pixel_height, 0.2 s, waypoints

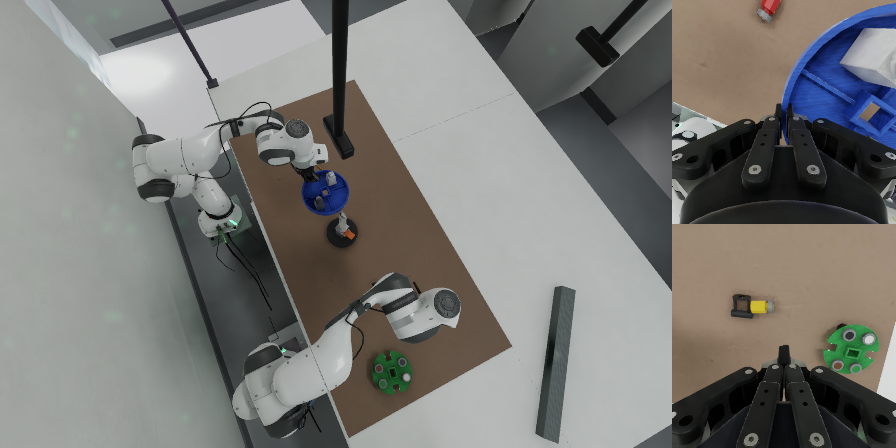R 271 1115 49, 0 100 1, 43 1 -90, 0. L -116 1142 557, 0 100 -1, 80 0 -60, 7. Camera 1453, 0 95 31, 100 0 0

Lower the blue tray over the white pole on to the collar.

R414309338500500500499 L313186319501495501493
